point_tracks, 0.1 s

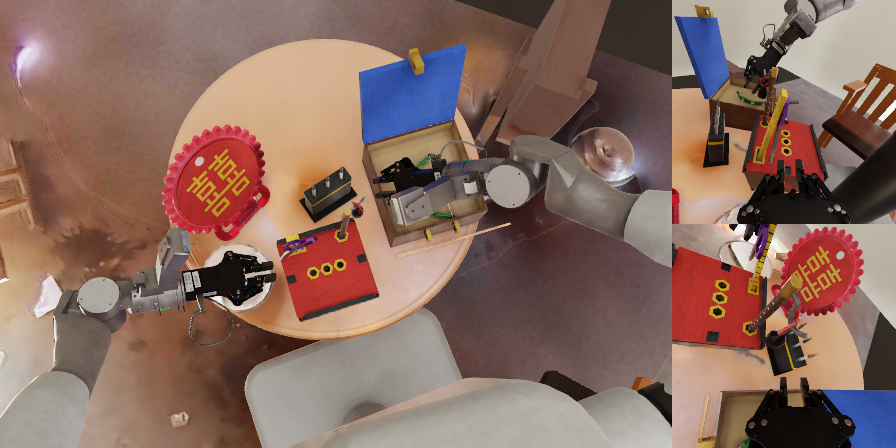R 78 -64 1053, -72 3 69, -25 -94 -22, 18. L -112 80 1002, 95 -15 28, 27 82 -50, 14. Camera 1176, 0 -24 -97
0: (438.9, 182.4, 0.970)
1: (383.5, 197.8, 1.057)
2: (378.5, 177.0, 1.049)
10: (194.9, 284.7, 0.968)
11: (270.7, 281.1, 0.993)
12: (266.2, 263.2, 1.011)

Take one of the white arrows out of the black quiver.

0: (432.4, 170.7, 0.987)
1: (375.7, 190.9, 1.066)
2: (371.9, 169.2, 1.063)
10: (194.9, 284.8, 0.968)
11: (270.7, 281.2, 0.993)
12: (266.1, 263.2, 1.011)
